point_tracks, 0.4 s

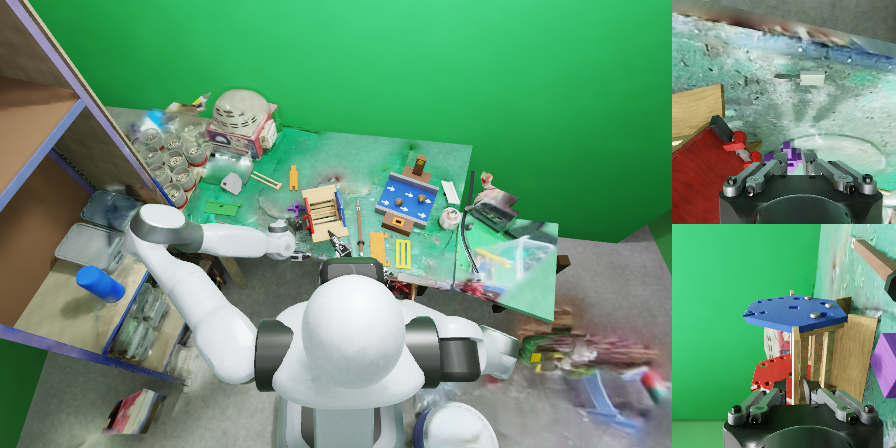R -22 35 1291, -54 -74 40, 0 47 88, 20. L -158 -19 1382, 3 -26 97, -100 -1 3, 16. Camera 1247, 1 -48 -88
0: (349.0, 261.4, 1.244)
1: (329.7, 231.6, 1.274)
2: (329.8, 236.7, 1.309)
10: (288.4, 227.6, 1.266)
11: (288.4, 218.9, 1.382)
12: (298.1, 218.9, 1.381)

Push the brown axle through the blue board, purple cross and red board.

0: (348.9, 261.4, 1.244)
1: (329.7, 231.3, 1.272)
2: (329.8, 237.0, 1.311)
10: (286.6, 219.8, 1.260)
11: (287.2, 217.2, 1.380)
12: (296.5, 214.9, 1.378)
